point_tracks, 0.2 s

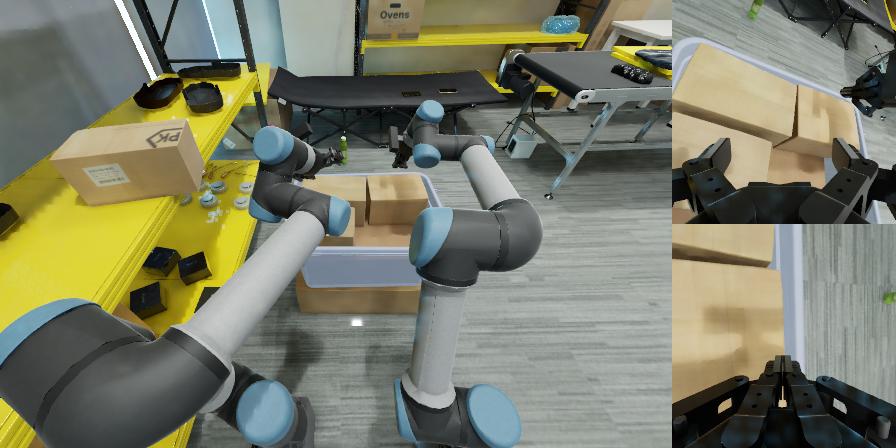R 239 -238 1084, -16 35 92, 1 -94 35, 1. L -31 -164 816, 35 -2 94, 86 -39 -33, 85. Camera 1240, -2 -69 -72
0: (408.5, 145.6, 0.973)
1: (396.4, 166.3, 1.080)
2: (396.0, 161.8, 1.088)
10: (308.0, 161.3, 0.703)
11: (341.0, 161.1, 0.799)
12: (311.2, 177.1, 0.833)

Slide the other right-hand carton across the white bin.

0: (408.1, 147.9, 0.981)
1: (396.6, 168.2, 1.088)
2: (396.3, 163.9, 1.095)
10: (342.1, 182.7, 0.766)
11: (369.2, 183.4, 0.863)
12: (339.6, 196.1, 0.895)
